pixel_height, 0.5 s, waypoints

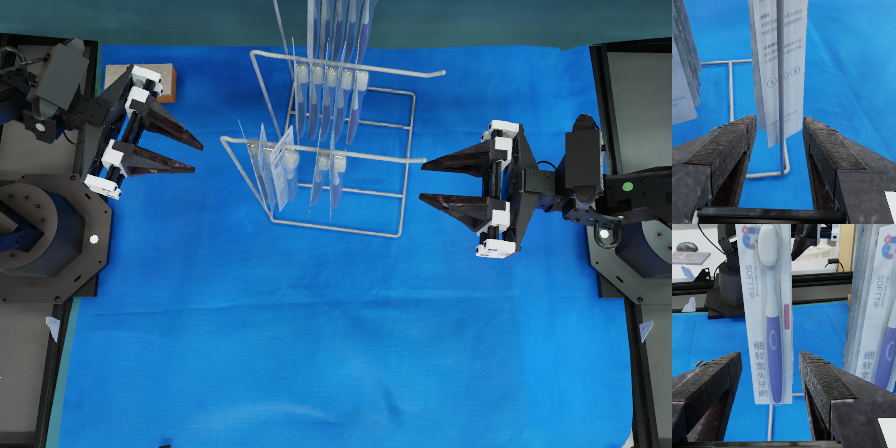R 116 545 182, -99 1 12, 12 1 99, 32. L -170 568 223, 93 26 -26, -27 -1 -96, 25. Camera 768, 1 97 24, 100 -1 0

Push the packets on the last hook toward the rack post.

R431183223500500500501 L189157196498498501501
